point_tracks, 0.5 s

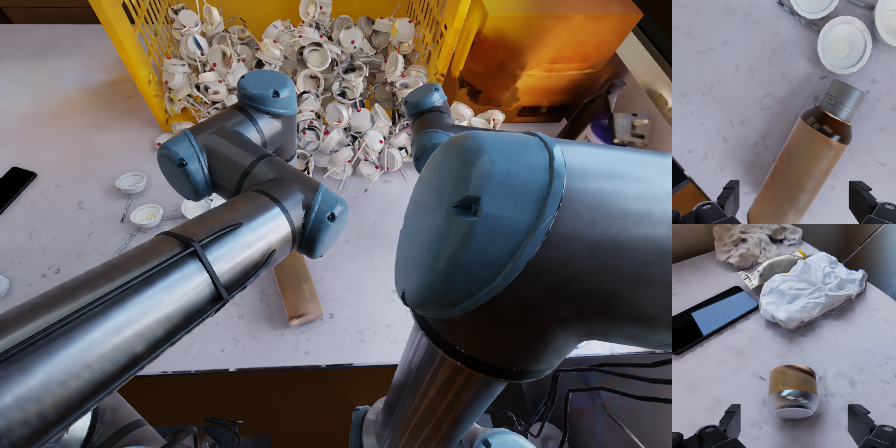R 310 -18 795, 49 68 54, -54 73 -43, 87. L -114 31 672, -8 65 75, 65 -54 54, 88. Camera 759, 3 -50 -87
0: (454.6, 176.8, 0.730)
1: (478.4, 200.0, 0.818)
2: (461.4, 233.3, 0.771)
10: (274.5, 196.0, 0.582)
11: (297.4, 225.1, 0.701)
12: (256.6, 256.1, 0.643)

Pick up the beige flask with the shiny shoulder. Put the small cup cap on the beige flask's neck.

0: (454.4, 176.7, 0.730)
1: (478.3, 199.9, 0.818)
2: (461.4, 233.2, 0.772)
10: (292.1, 195.6, 0.648)
11: (314.3, 236.8, 0.745)
12: (265.4, 247.4, 0.705)
